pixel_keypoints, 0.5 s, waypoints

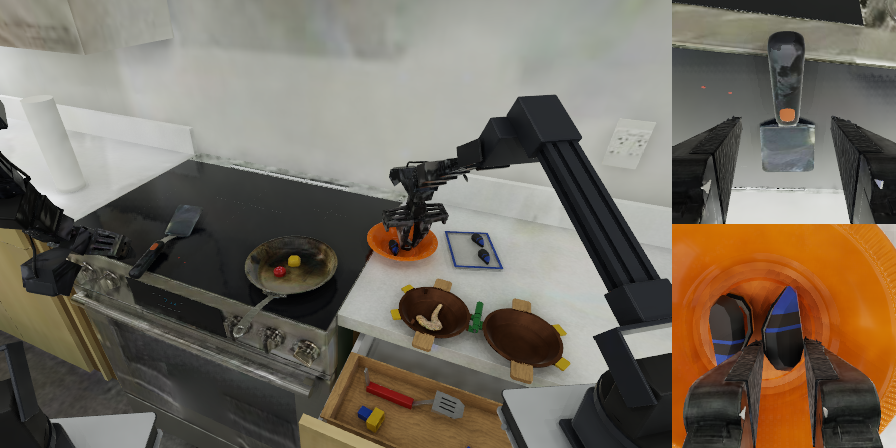R 176 49 971, -5 68 73, 98 -11 17, 23. L -458 61 841, 11 37 92, -98 -12 17, 53. Camera 596, 0 -84 -54

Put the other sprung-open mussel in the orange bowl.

R582479501560532500583528502 L245514500269540500302547499
